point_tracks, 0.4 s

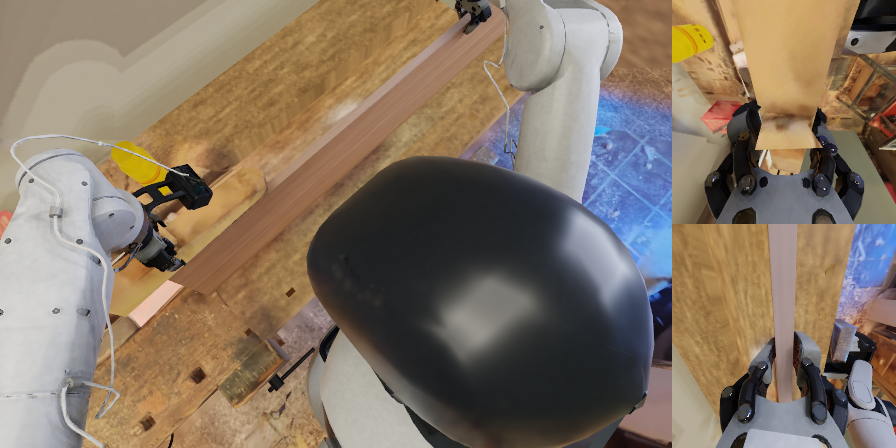R 313 -478 908, 21 9 97, 70 69 -21, 21. L -289 44 645, -4 27 96, 69 70 -17, 61. Camera 951, 0 -30 -95
0: (475.5, -12.9, 0.792)
1: (461.7, 17.1, 0.913)
2: (475.0, 26.9, 0.904)
10: (130.5, 232.5, 0.530)
11: (179.4, 267.5, 0.639)
12: (149.6, 233.1, 0.652)

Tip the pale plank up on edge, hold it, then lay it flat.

0: (476.0, -12.3, 0.793)
1: (465.8, 20.1, 0.911)
2: (472.4, 24.9, 0.907)
10: (138.5, 238.4, 0.554)
11: (177.1, 262.8, 0.666)
12: (162.7, 246.1, 0.673)
